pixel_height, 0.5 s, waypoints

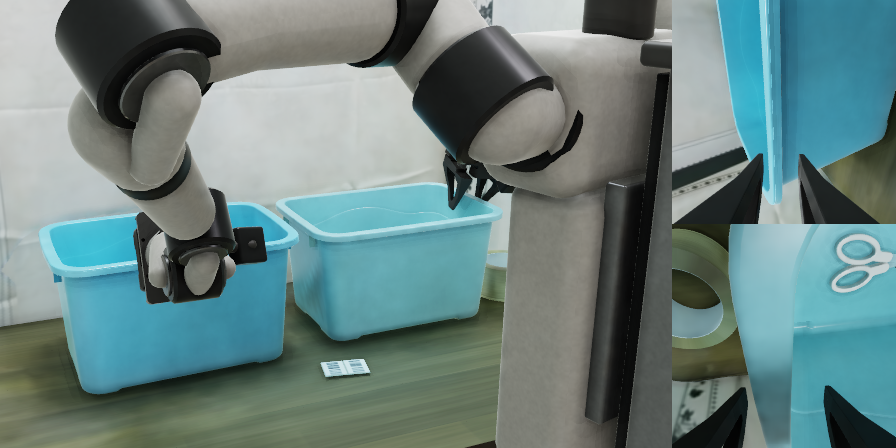R 216 372 1328, -22 96 18, -91 -14 -40, 47. L -215 341 944, -36 42 83, 15 91 -39, 22. Camera 539, 0 29 96, 100 0 0

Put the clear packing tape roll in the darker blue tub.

R474179210496502497501 L158264198500500500499
